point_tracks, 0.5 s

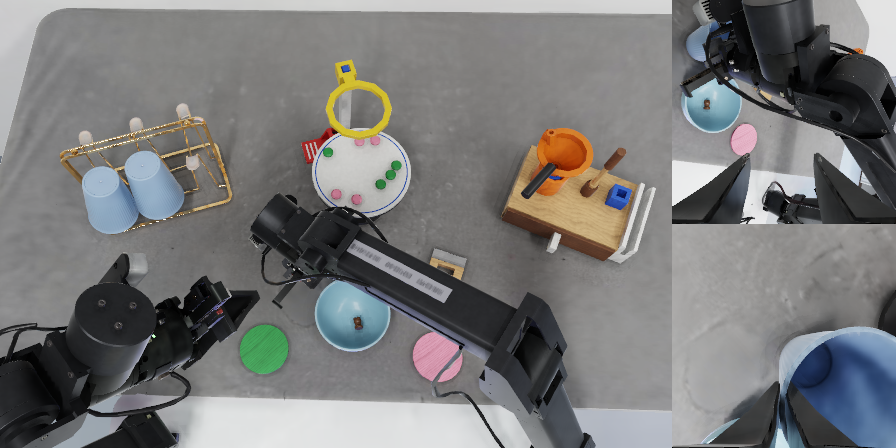R -37 56 920, -9 12 99, 63 -76 15, 3. L -104 90 640, 61 -21 76, 60 -51 -62, 37. Camera 976, -2 -37 -93
0: (316.7, 255.0, 0.802)
1: (307.8, 265.6, 0.919)
2: (317.2, 254.3, 0.922)
10: (146.2, 348.1, 0.548)
11: (253.6, 295.5, 0.623)
12: (227.8, 317.5, 0.658)

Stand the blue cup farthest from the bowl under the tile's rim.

0: (324.6, 240.5, 0.809)
1: (314.4, 251.8, 0.926)
2: (322.5, 242.2, 0.929)
10: (145.9, 348.0, 0.548)
11: (253.2, 295.7, 0.623)
12: (227.7, 317.4, 0.657)
